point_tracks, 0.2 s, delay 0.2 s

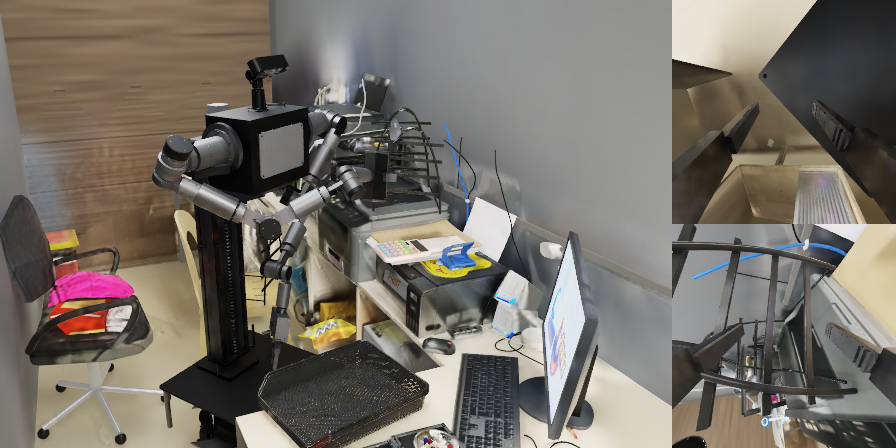R 210 -151 2105, 61 1 80, -6 100 3, 84. L -208 466 2073, -14 99 7, -21 -10 97, 56. Camera 964, 0 -94 -34
0: (378.2, 177.1, 2.009)
1: (398.5, 164.5, 2.103)
2: (396.7, 195.0, 2.106)
10: (278.9, 327.7, 2.065)
11: (272.7, 359.1, 2.110)
12: (275.2, 366.1, 2.036)

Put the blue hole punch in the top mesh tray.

0: (374.1, 172.5, 1.985)
1: (394.9, 160.0, 2.079)
2: (392.9, 191.0, 2.082)
10: (278.9, 327.7, 2.065)
11: (272.8, 359.1, 2.110)
12: (275.3, 366.2, 2.036)
